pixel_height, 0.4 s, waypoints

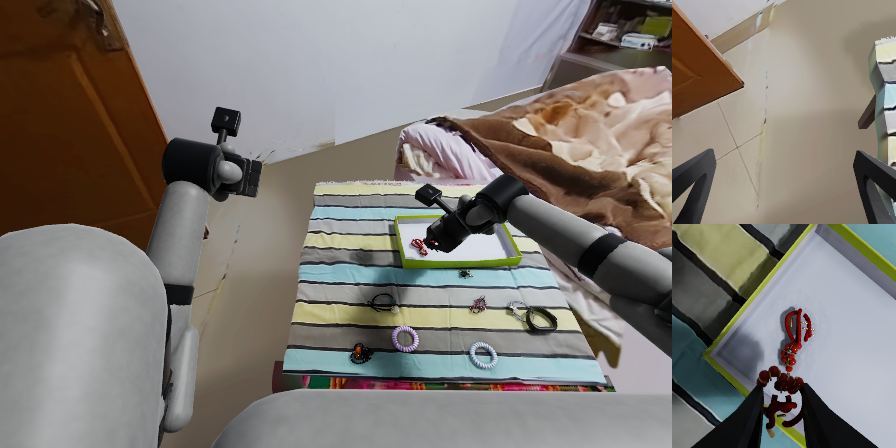R 231 586 504, -26 91 33, 75 -3 66, 24. L -212 416 531, -12 65 75, 98 21 -3, 89. Base. Camera 659, 1 72 69, 100 -1 0

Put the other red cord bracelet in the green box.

R443237060503517506496 L229175243500500500500 B500500500
